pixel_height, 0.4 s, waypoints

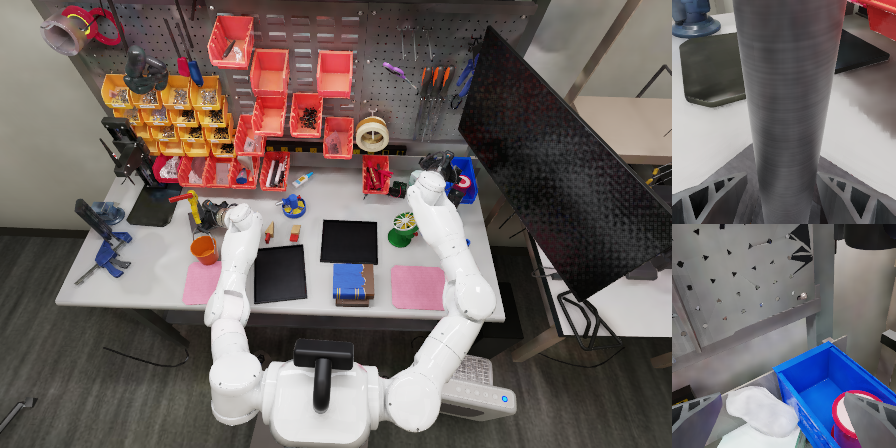R 382 917 844, 44 42 79, 85 11 -52, 66. L -521 1157 787, -76 49 42, 48 0 88, 37. Camera 1198, 1 84 54, 100 -1 0

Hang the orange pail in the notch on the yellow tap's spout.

R445164281500500500499 L211214063500501500501
